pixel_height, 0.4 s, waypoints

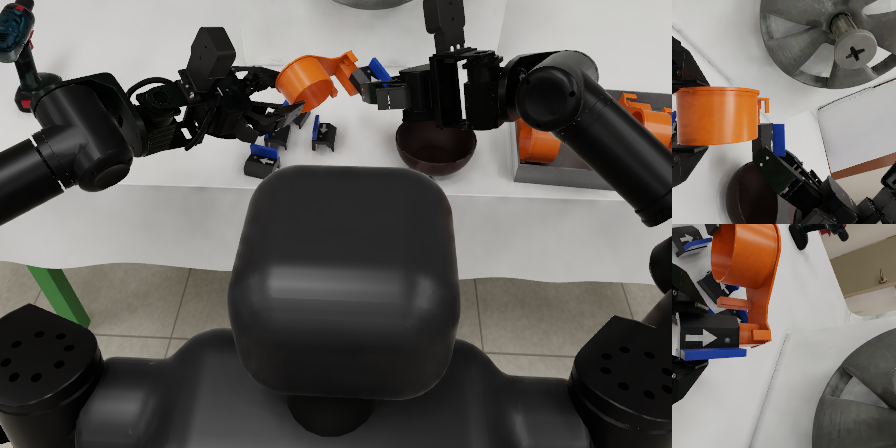R 55 553 795, -62 41 67, 77 19 61, 38. L -82 544 772, 76 23 61, 52 37 -77, 47. Camera 685, -1 74 68, 100 2 0

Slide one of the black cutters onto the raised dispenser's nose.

R372093125510506485462 L288095140500500500454
